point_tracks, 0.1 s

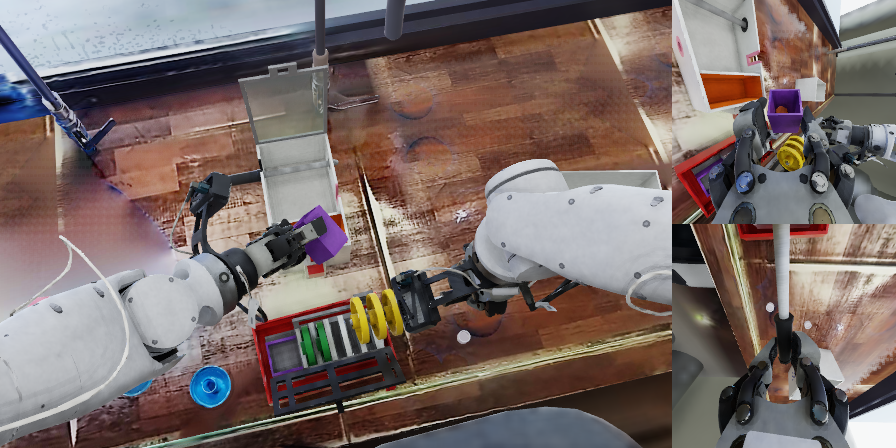R 180 90 781, -5 39 92, -26 -89 37, 19. L -38 12 774, 65 -37 67, 57 -35 -74, 43. Camera 898, 0 -38 -92
0: (498.3, 261.9, 0.671)
1: (476.1, 305.3, 0.774)
2: (466.2, 278.2, 0.788)
10: (238.6, 270.9, 0.694)
11: (320.4, 224.5, 0.751)
12: (294.9, 240.8, 0.798)

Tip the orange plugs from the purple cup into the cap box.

0: (498.6, 261.8, 0.670)
1: (473.8, 298.6, 0.777)
2: (468.7, 284.6, 0.784)
10: (247.9, 268.0, 0.717)
11: (315.5, 226.0, 0.791)
12: (308.6, 232.7, 0.806)
